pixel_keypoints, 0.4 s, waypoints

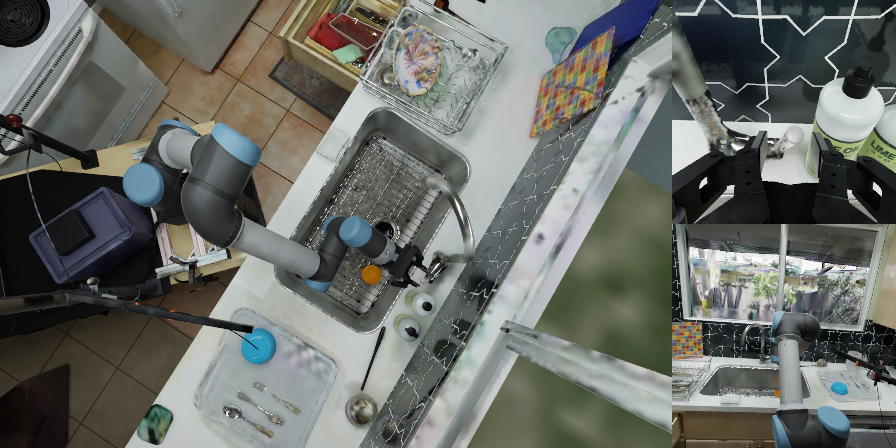R 243 153 1157, 70 48 53, -53 85 -8, 38. Camera 1576, 0 -9 -100

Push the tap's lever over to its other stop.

R563547508593559508582588507
